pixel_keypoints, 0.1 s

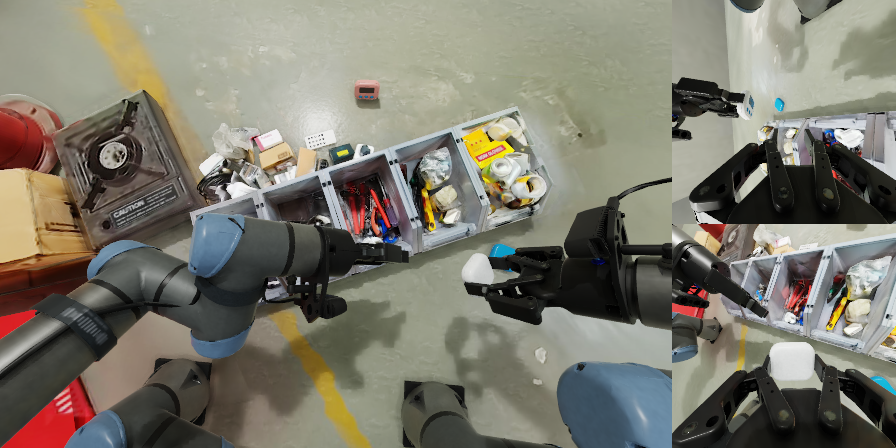R 241 86 420, -54 7 84, 70 -51 50, 65. L 105 61 459, 83 13 54, -55 14 82, 43. Camera 653, -4 -14 -99

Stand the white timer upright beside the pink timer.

R738590500636588525647564477 L504563494547565490570569497
